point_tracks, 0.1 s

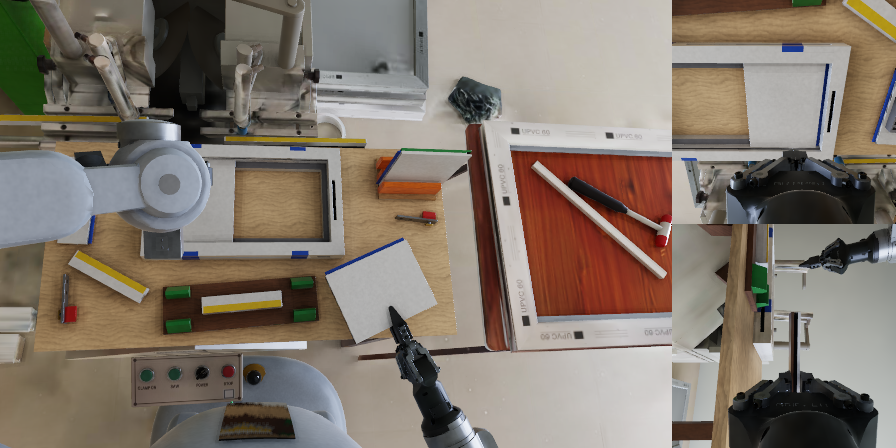R 88 142 819, -42 -90 14, 17 -23 -96, 10. L -229 -75 779, -17 -11 98, -99 0 -17, 0. Camera 1068, 16 -27 -95
0: (424.4, 383.1, 0.802)
1: (388.5, 313.3, 0.834)
2: (393.7, 312.1, 0.805)
10: (175.0, 176.7, 0.662)
11: (179.0, 175.1, 0.778)
12: (192.6, 175.2, 0.781)

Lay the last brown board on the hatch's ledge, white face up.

0: (426.1, 358.5, 0.802)
1: (380.7, 295.4, 0.821)
2: (383.8, 294.4, 0.802)
10: (175.0, 177.2, 0.662)
11: (179.1, 175.6, 0.778)
12: (192.6, 175.8, 0.781)
